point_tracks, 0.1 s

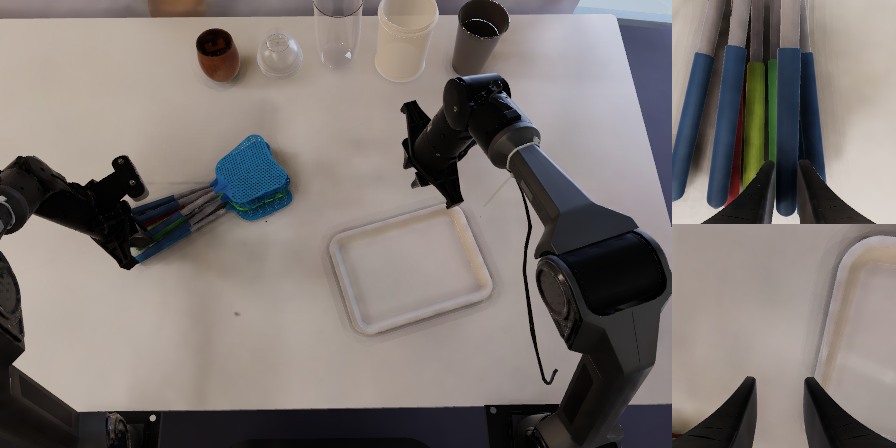R 124 -79 843, -18 30 94, 38 90 -21, 25. L -313 19 874, 34 30 89, 52 73 -44, 13. Camera 858, 0 -38 -93
0: (445.0, 138.2, 0.731)
1: (410.3, 160.1, 0.848)
2: (422.3, 185.7, 0.838)
10: (85.2, 212.0, 0.767)
11: (144.8, 243.9, 0.867)
12: (137.2, 228.5, 0.882)

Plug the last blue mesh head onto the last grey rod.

0: (445.0, 138.2, 0.731)
1: (410.2, 159.8, 0.848)
2: (422.4, 186.1, 0.838)
10: (87.9, 213.9, 0.775)
11: (145.4, 241.9, 0.878)
12: (140.9, 232.9, 0.887)
